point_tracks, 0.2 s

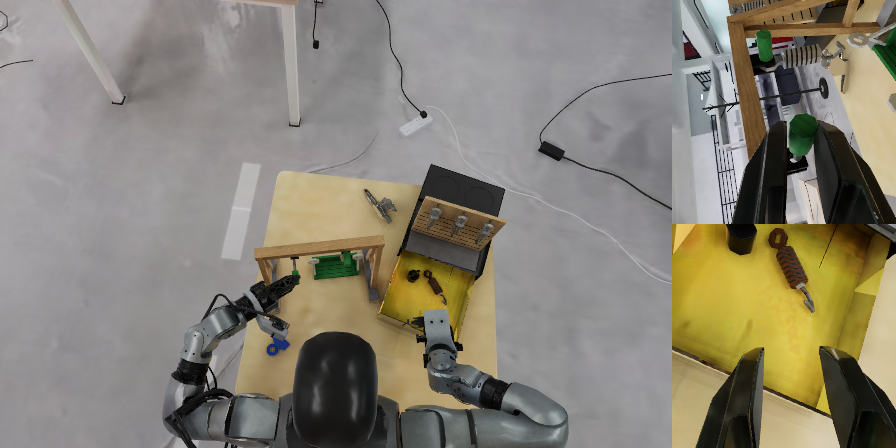R 232 230 976, 15 -35 93, 98 -9 -20, 29. L -86 117 896, 78 -43 45, -28 41 87, 14. Camera 1073, 2 -42 -91
0: (441.2, 357.9, 0.865)
1: (426.2, 325.0, 0.981)
2: (448.3, 323.9, 0.971)
10: (244.8, 309.4, 0.841)
11: (293.4, 282.3, 0.911)
12: (296.6, 277.4, 0.881)

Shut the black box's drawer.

0: (436.8, 367.3, 0.865)
1: (423.6, 329.6, 0.977)
2: (445.8, 330.4, 0.968)
10: (244.8, 309.5, 0.842)
11: (294.0, 281.3, 0.905)
12: (295.9, 278.5, 0.887)
